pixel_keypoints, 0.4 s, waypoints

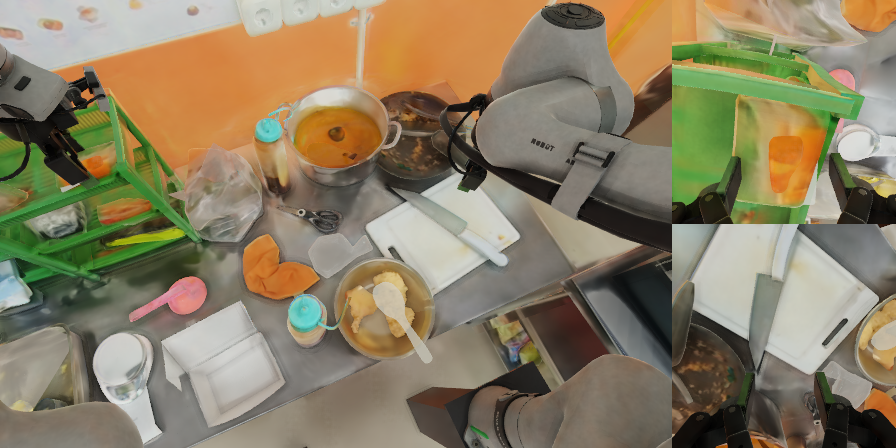R 274 -101 714, -1 43 91, -40 83 -39, 58. L -444 -100 608, -1 42 91, 56 75 -34, 79. Camera 878, 0 -41 -91

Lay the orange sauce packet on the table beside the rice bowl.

R694353483669389488660437485 L197351495260452495242389499
